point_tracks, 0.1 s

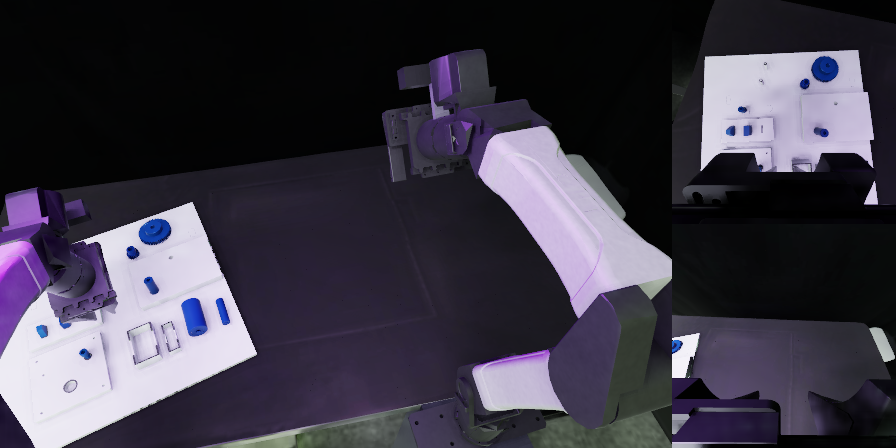R 129 -86 712, -20 -13 97, 97 -19 17, 73. L -369 140 700, -18 28 94, 91 -32 27, 26. Camera 719, 0 -63 -78
0: (449.1, 171.2, 0.595)
1: (388.6, 175.2, 0.704)
2: (442.8, 165.4, 0.720)
10: (74.0, 305.0, 0.587)
11: (117.6, 307.4, 0.706)
12: (87.2, 318.3, 0.694)

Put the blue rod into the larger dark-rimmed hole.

0: (449.1, 171.1, 0.595)
1: (388.5, 175.2, 0.704)
2: (442.8, 165.5, 0.720)
10: (95.2, 287.0, 0.603)
11: (134.6, 293.0, 0.722)
12: (105.0, 303.3, 0.710)
